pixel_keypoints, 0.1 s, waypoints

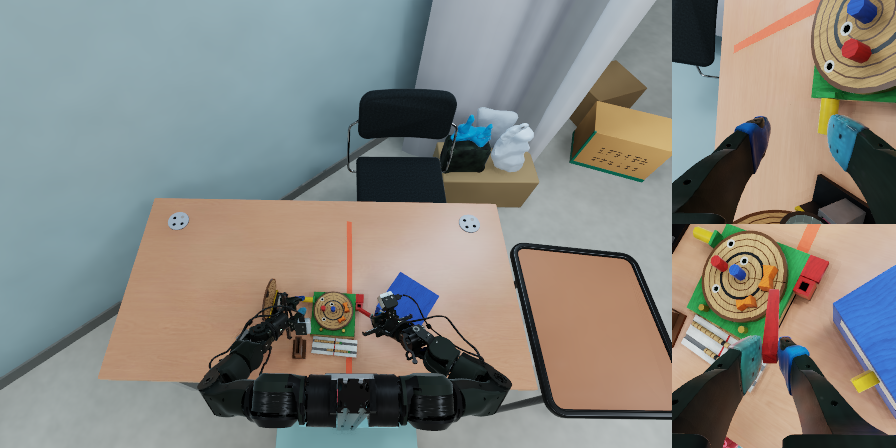R 118 286 1171, -44 -7 90, 88 -21 42, 9. L -110 264 1250, 56 -34 75, 6 93 37, 36. Camera 1320, 0 -51 -86

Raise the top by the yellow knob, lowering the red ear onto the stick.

R558671494543654508549653500 L450649528465632539465608538
